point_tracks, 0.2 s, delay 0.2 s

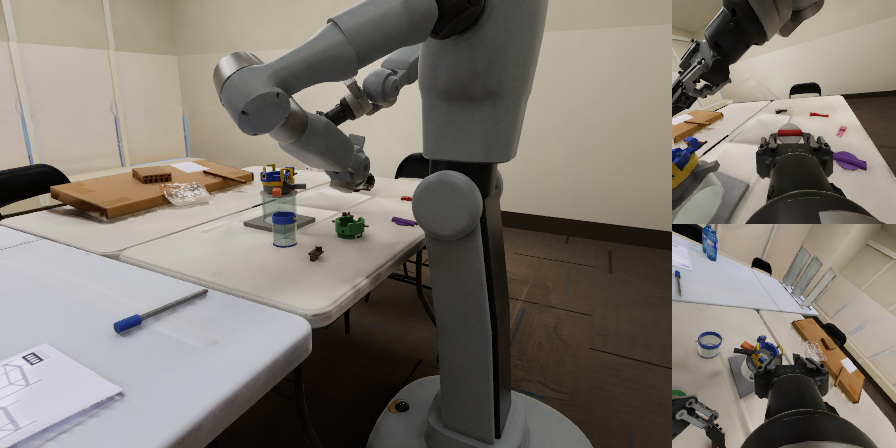R -121 -233 1246, -85 50 16, -33 -74 59, 24. L 66 -122 1274, 14 3 99, 97 21 -15, 56. Camera 371, 0 -96 -29
0: (329.4, 120.9, 1.228)
1: (296.1, 148.1, 1.233)
2: (292.0, 138.5, 1.259)
10: (354.3, 176.9, 1.156)
11: (371.1, 185.1, 1.269)
12: (346.0, 180.1, 1.280)

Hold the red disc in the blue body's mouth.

0: (331.3, 121.4, 1.226)
1: (297.4, 148.0, 1.232)
2: (292.8, 137.4, 1.254)
10: (351.4, 177.2, 1.136)
11: (359.4, 181.2, 1.254)
12: (347.3, 178.9, 1.257)
